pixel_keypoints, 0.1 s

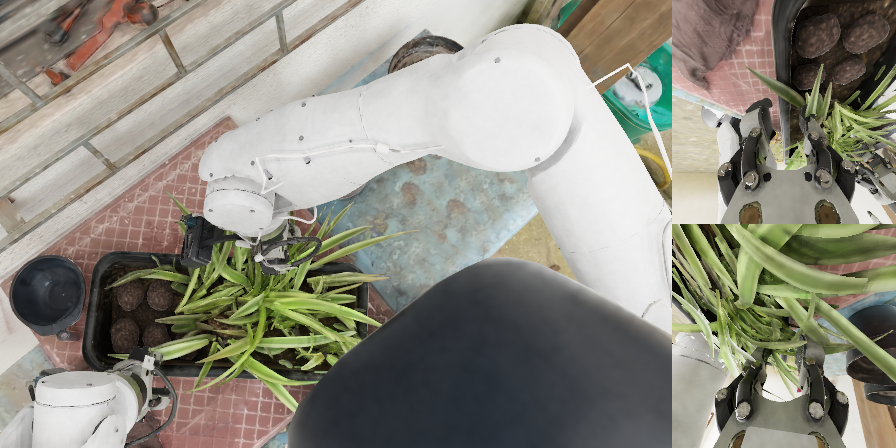R -83 51 876, 8 41 91, 4 -91 41, 36. L -266 219 837, 1 4 100, 4 -100 4, 35. Camera 1040, 0 -23 -97

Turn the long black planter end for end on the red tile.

R432502508445578506448523508 L290753507322692506320753505
